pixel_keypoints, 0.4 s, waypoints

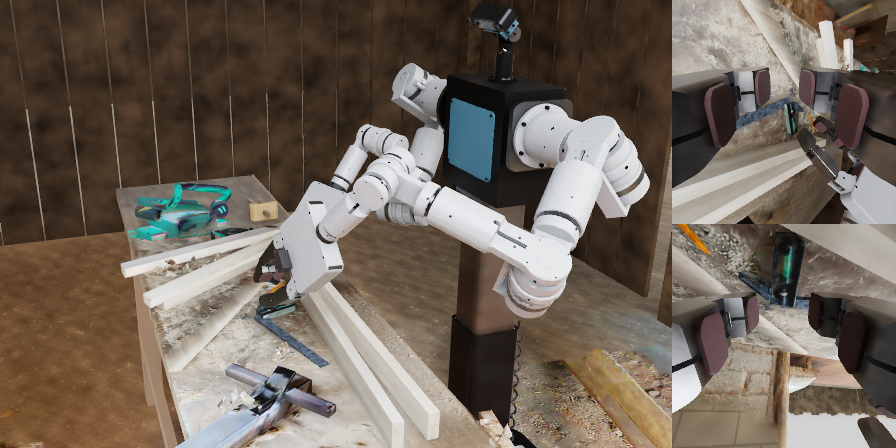R -140 155 1911, -49 86 -11, 63 27 -73, 65. L -160 145 1658, -50 45 74, -26 -89 37, 41. Camera 878, 0 -94 -34

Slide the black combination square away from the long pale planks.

R462564501430615501448632501 L453564500426580499432614501
